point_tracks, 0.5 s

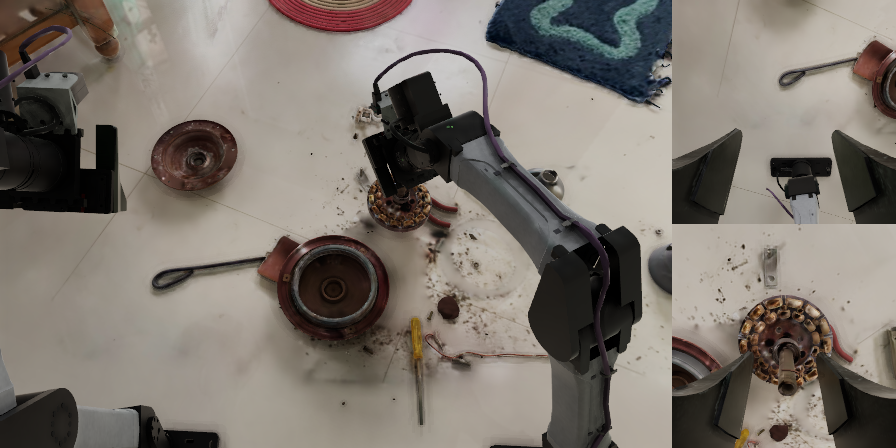R 111 -79 869, -22 -3 98, 90 -40 19, 60. L -321 -32 635, 4 -4 100, 100 5 -4, 87. Camera 850, -1 -47 -88
0: (426.2, 174.1, 0.752)
1: (379.1, 187.5, 0.862)
2: (418.9, 170.3, 0.877)
10: (22.4, 197.6, 0.515)
11: (126.5, 200.8, 0.633)
12: (45.0, 196.8, 0.637)

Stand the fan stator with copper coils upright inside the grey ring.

0: (425.1, 174.4, 0.756)
1: (393.6, 181.5, 0.872)
2: (403.6, 177.3, 0.875)
10: (22.3, 197.7, 0.515)
11: (126.5, 200.8, 0.633)
12: (44.9, 196.8, 0.637)
